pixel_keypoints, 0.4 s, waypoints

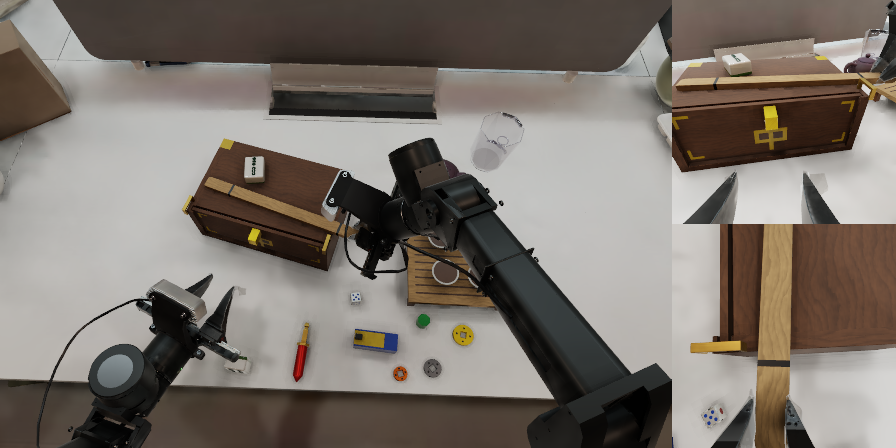R 36 15 699, -52 19 84, 36 -84 41, 19. L -180 99 661, 45 -69 57, 89 41 -19, 37. Camera 750, 0 -44 -90

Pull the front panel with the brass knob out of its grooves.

R571489493521519499525503488 L355668514410573515381557510
